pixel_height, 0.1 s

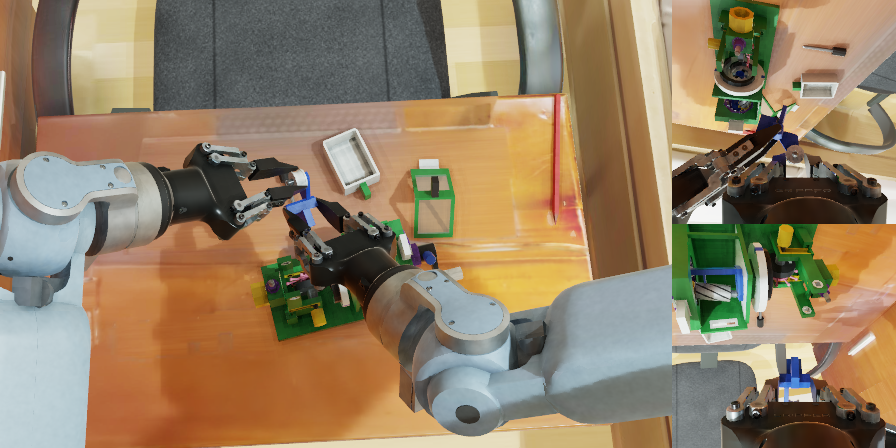R -34 928 317, -49 57 66, -87 -26 -42, 34. L -43 900 339, 69 63 35, -43 -2 90, 21. Camera 1099, 0 95 31, 100 0 0

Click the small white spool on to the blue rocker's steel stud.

R302211172500499501489 L294180199500500500511
